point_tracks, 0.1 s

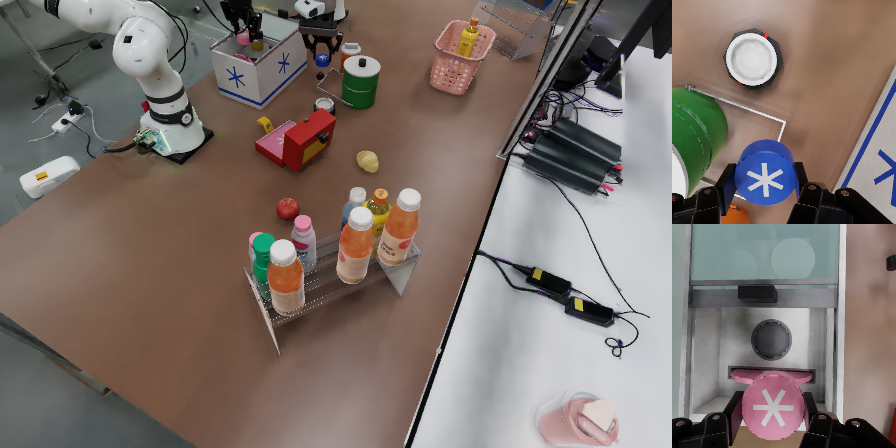R -303 -629 1221, -9 43 90, 89 44 -12, 52. L -48 -596 1315, -3 51 86, -99 -11 3, 52. Camera 877, 5 -59 -81
0: (239.7, -0.8, 1.114)
1: (235.6, 30.5, 1.226)
2: (254.1, 38.8, 1.217)
10: (322.7, 24.5, 1.212)
11: (312.7, 56.3, 1.316)
12: (332.6, 58.3, 1.314)

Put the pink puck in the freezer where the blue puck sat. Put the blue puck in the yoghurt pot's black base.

0: (239.2, -7.6, 1.137)
1: (243.0, 26.8, 1.247)
2: (251.1, 29.7, 1.241)
10: (324.0, 38.9, 1.209)
11: (319.1, 70.0, 1.313)
12: (327.7, 70.7, 1.313)
